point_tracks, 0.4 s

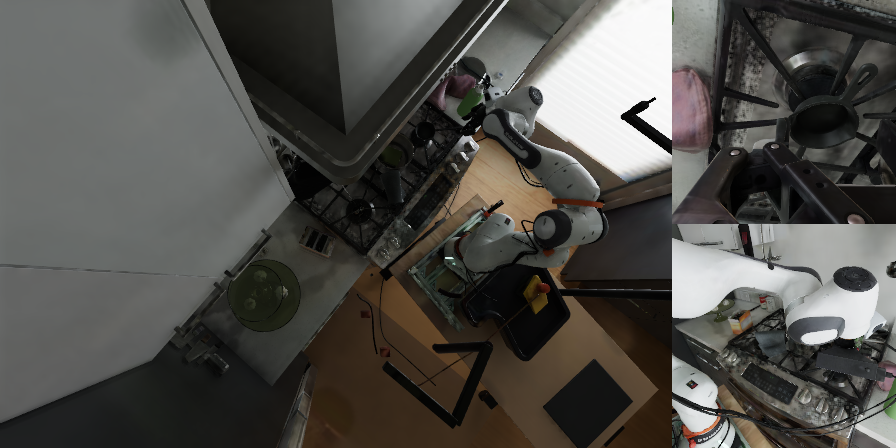R 533 -421 1414, -38 0 92, -43 88 -18, 62. Camera 1503, 0 -18 -98
0: (483.8, 116.4, 1.303)
1: (465.0, 117.0, 1.421)
2: (457.9, 132.9, 1.406)

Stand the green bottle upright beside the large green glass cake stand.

0: (513.8, 99.2, 1.288)
1: (484.6, 98.6, 1.387)
2: (482.2, 116.6, 1.374)
